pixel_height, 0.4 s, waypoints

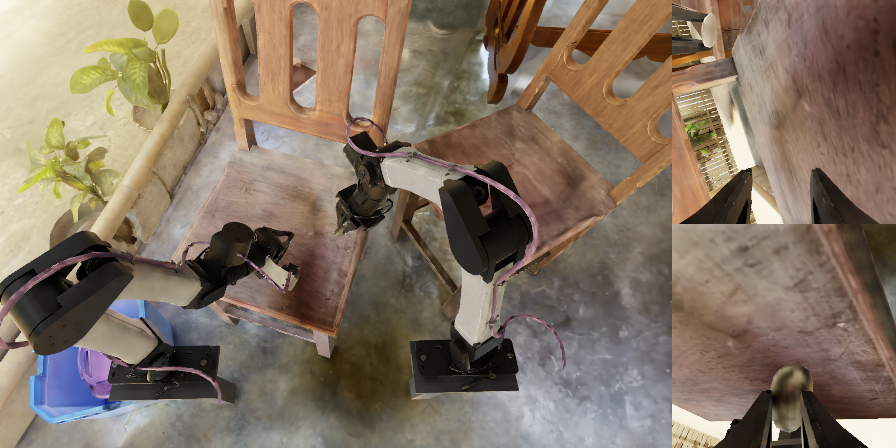R 17 796 422, -41 90 -12, 62 18 -76, 14. L -115 799 387, 58 53 62, -43 84 -32, 30. Camera 1367, 0 88 47, 100 0 0

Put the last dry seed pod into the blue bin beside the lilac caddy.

R336224565498504503495 L298237590515511497501
